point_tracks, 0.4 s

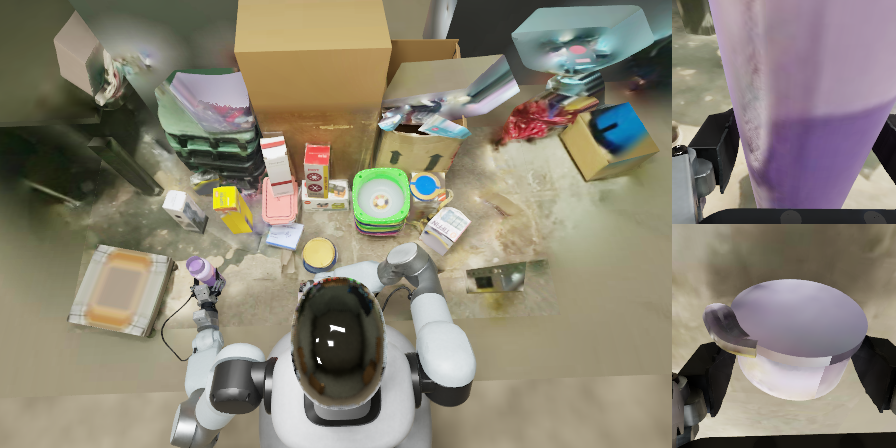R -141 309 1575, -35 32 88, 12 95 -30, 66. L -501 182 1513, -22 -77 60, 97 -22 6, 70. Camera 1609, -2 -35 -94
0: (309.8, 295.6, 1.469)
1: (300.2, 289.9, 1.588)
2: (302.2, 311.2, 1.562)
10: (207.5, 298.1, 1.441)
11: (218.5, 268.1, 1.516)
12: (195.4, 273.5, 1.510)

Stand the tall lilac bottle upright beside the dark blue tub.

0: (309.8, 295.4, 1.460)
1: (300.6, 294.6, 1.572)
2: (301.6, 305.9, 1.558)
10: (206.7, 297.6, 1.432)
11: (212.4, 268.7, 1.506)
12: (199.9, 271.6, 1.503)
